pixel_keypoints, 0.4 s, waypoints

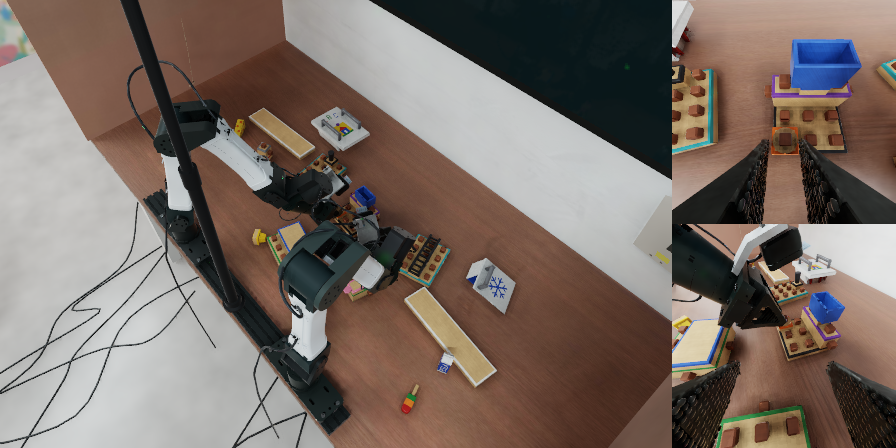R 52 30 1194, -30 -42 86, 94 -27 20, 91. L -3 -45 1288, 57 8 81, 58 66 -48, 33. Camera 1070, 0 -59 -81

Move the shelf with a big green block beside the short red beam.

R538543438503515453551507446 L468457468504478466490454471
